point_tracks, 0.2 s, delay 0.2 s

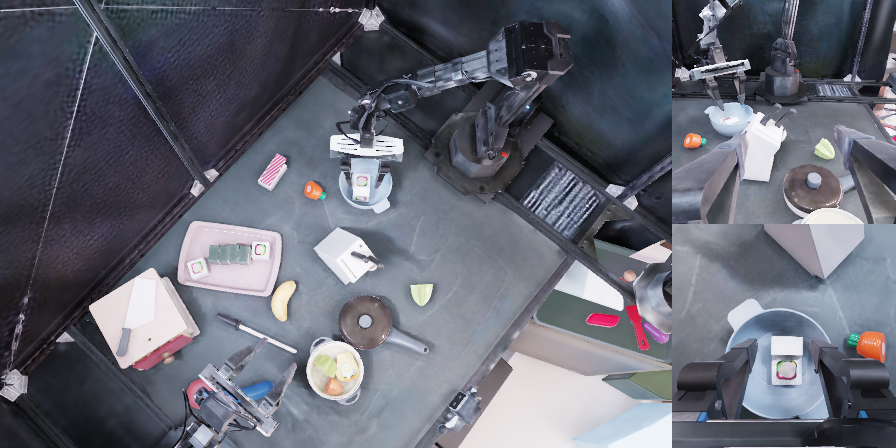R 60 -89 1286, -2 66 75, -100 -6 3, 45. L -101 223 998, 64 -74 22, 77 58 -27, 59. Camera 1301, -1 -28 -96
0: (366.7, 140.7, 1.196)
1: (378.6, 184.1, 1.285)
2: (348.7, 182.2, 1.287)
10: (228.5, 412.8, 0.973)
11: (293.9, 370.7, 0.988)
12: (259.6, 340.8, 1.009)

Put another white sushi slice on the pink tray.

0: (366.3, 143.8, 1.211)
1: (378.6, 186.4, 1.299)
2: (348.8, 184.7, 1.302)
10: (228.6, 412.8, 0.973)
11: (293.9, 370.7, 0.988)
12: (259.6, 340.8, 1.009)
